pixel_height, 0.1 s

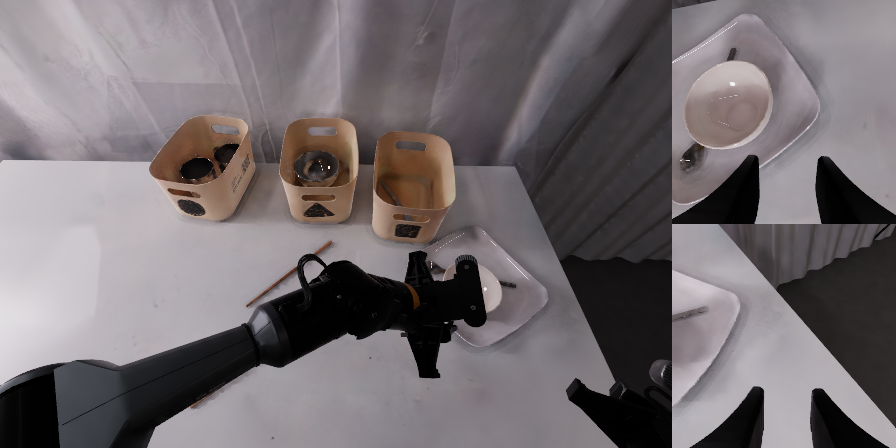R 363 434 62, 47 63 61, 80 -2 -60, 26. L 167 463 180, 68 71 19, -1 26 -96, 29. Camera 638, 0 80 61, 100 0 0

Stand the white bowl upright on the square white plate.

done
